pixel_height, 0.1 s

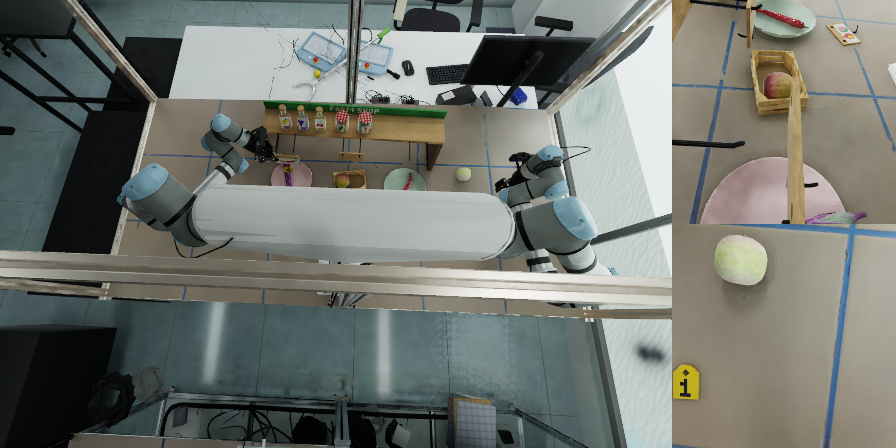R 788 1314 558, -4 100 -5, 100 4 6, 88. L -303 1302 725, 63 76 -12, -6 -11 -99, 7. Camera 1540, -1 96 29, 100 1 0

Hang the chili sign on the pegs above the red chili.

L304159257498500501493
